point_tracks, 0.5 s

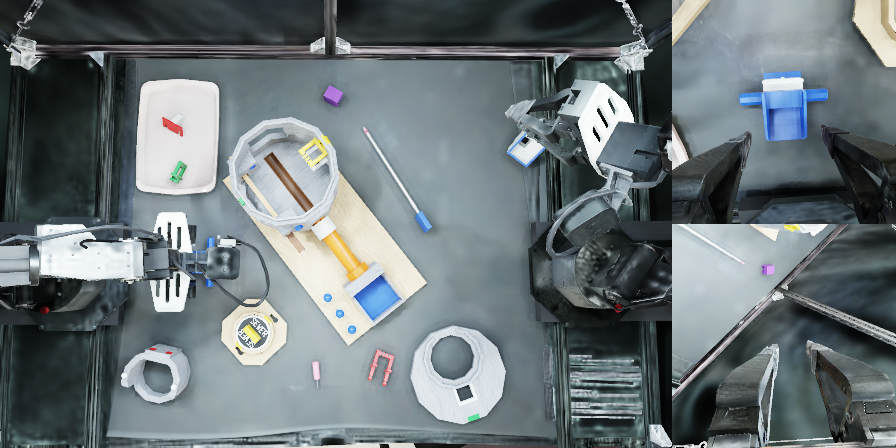R 216 -122 515, -59 -31 74, -67 -33 -67, 24. L -254 66 775, 5 10 99, 0 99 -10, 61. Camera 846, 2 -10 -99
0: (634.6, 136.6, 0.426)
1: (529.2, 128.3, 0.530)
2: (514.4, 110.0, 0.500)
10: (160.2, 260.0, 0.656)
11: (190.1, 284.9, 0.771)
12: (191.5, 238.4, 0.779)

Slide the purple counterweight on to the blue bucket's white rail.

0: (634.7, 136.6, 0.426)
1: (529.4, 128.5, 0.530)
2: (514.3, 109.7, 0.500)
10: (161.5, 260.3, 0.654)
11: (191.7, 285.4, 0.769)
12: (192.9, 238.2, 0.777)
